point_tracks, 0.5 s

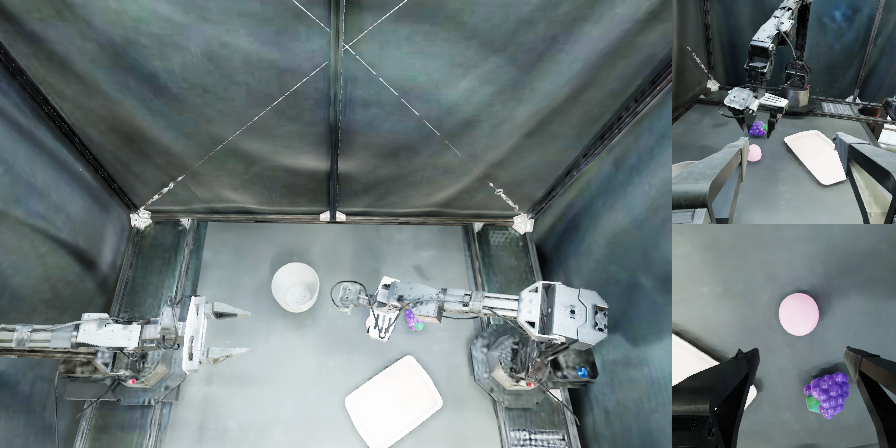R 113 243 1057, -9 43 90, 29 -85 44, 67. L -187 221 838, 100 -6 3, 7 82 -57, 67. Camera 1135, 2 -46 -89
0: (389.5, 306.5, 0.949)
1: (375.7, 334.3, 1.038)
2: (383.7, 302.3, 1.076)
10: (185.5, 335.4, 0.835)
11: (243.2, 352.8, 0.814)
12: (245.8, 311.5, 0.863)

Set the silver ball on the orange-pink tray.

0: (385.8, 309.4, 0.982)
1: (372.6, 335.9, 1.071)
2: (380.6, 304.8, 1.109)
10: (185.5, 335.5, 0.835)
11: (243.2, 352.9, 0.814)
12: (245.8, 311.5, 0.863)
